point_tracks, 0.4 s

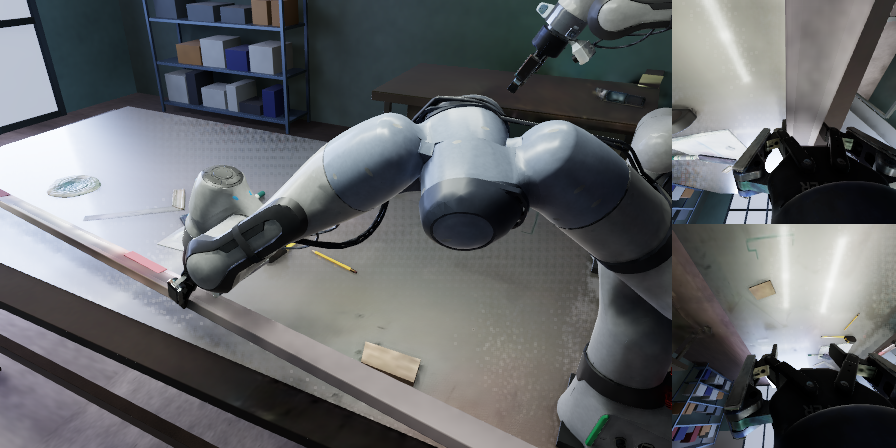R 471 -359 1282, -41 65 63, -51 41 -76, 88. L -303 153 1030, -33 68 65, -56 41 -72, 57. Camera 728, 0 -87 -49
0: (545.3, 48.4, 1.206)
1: (518.7, 84.5, 1.323)
2: (509.2, 92.7, 1.241)
10: (202.2, 260.1, 0.952)
11: (179.3, 305.6, 1.002)
12: (207.1, 286.9, 1.057)

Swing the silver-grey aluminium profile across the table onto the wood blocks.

10: (201.1, 259.8, 0.952)
11: (185.3, 299.8, 1.017)
12: (198.6, 291.0, 1.043)
